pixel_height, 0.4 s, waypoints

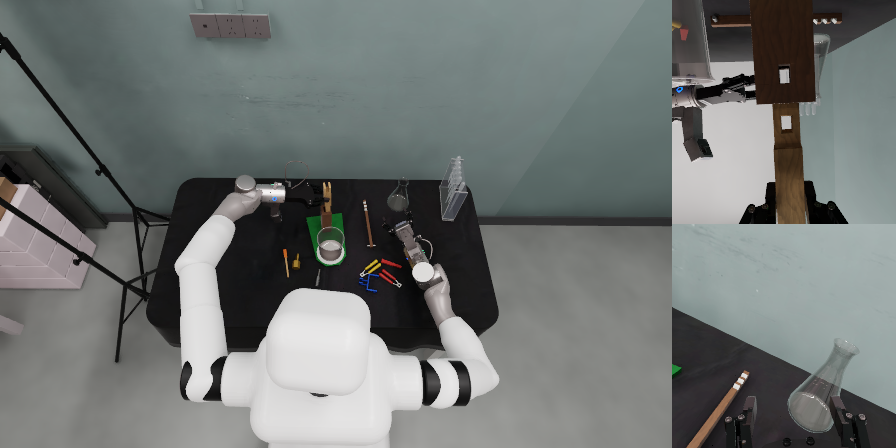R 230 1133 728, -29 12 95, 89 -32 31, 70. L -19 1029 737, 95 26 15, -15 -1 99, 24. Camera 1243, 1 85 52, 100 -2 0

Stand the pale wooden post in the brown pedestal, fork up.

L324199194499499502497
